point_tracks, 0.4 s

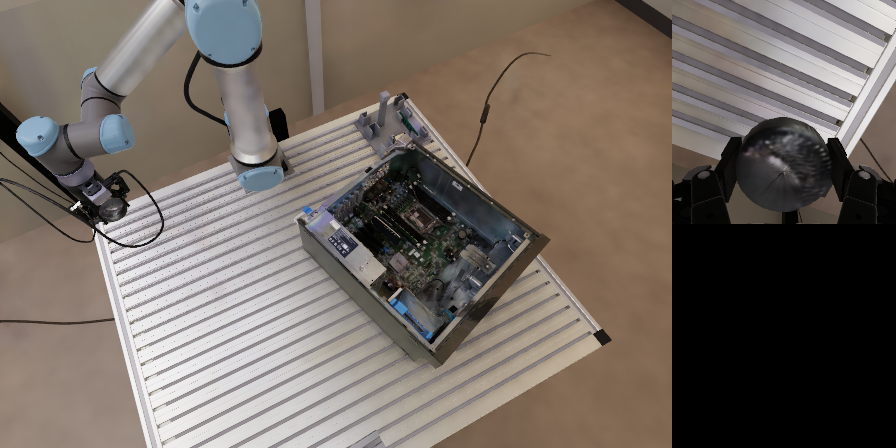R -600 -34 1027, 0 46 89, -63 68 -36, 66. Camera 997, 0 -46 -89
0: (89.3, 187.0, 0.920)
1: (127.9, 200.9, 1.042)
2: (101.2, 222.2, 1.011)

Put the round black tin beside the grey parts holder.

0: (106.9, 210.8, 0.863)
1: (138.4, 227.1, 0.979)
2: (125.4, 241.0, 0.960)
